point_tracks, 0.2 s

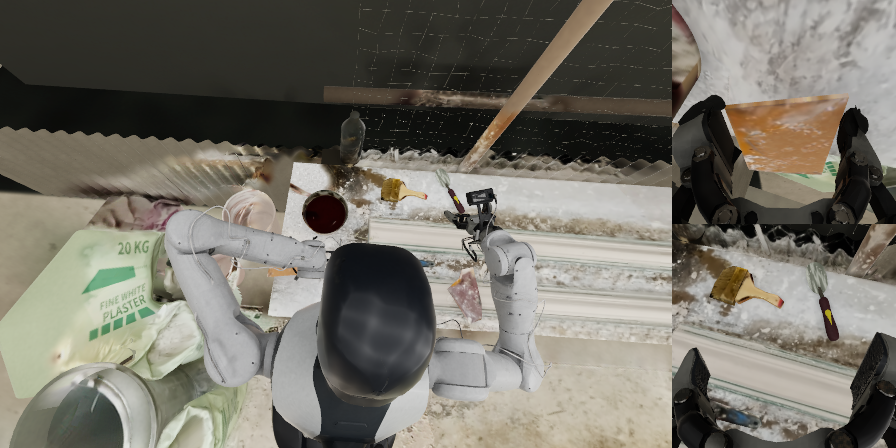R 407 -52 1002, -17 -59 79, 98 -19 7, 120. L -71 131 1109, -1 13 99, -2 99 -13, 87. Camera 1172, 1 -32 -95
0: (483.9, 230.3, 0.907)
1: (442.4, 211.8, 0.997)
2: (484.1, 203.6, 1.007)
10: (313.8, 260.4, 0.990)
11: (315.5, 276.2, 1.102)
12: (316.4, 245.8, 1.116)

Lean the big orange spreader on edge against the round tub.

10: (307.8, 260.5, 0.987)
11: (311.4, 271.5, 1.104)
12: (315.2, 245.8, 1.108)
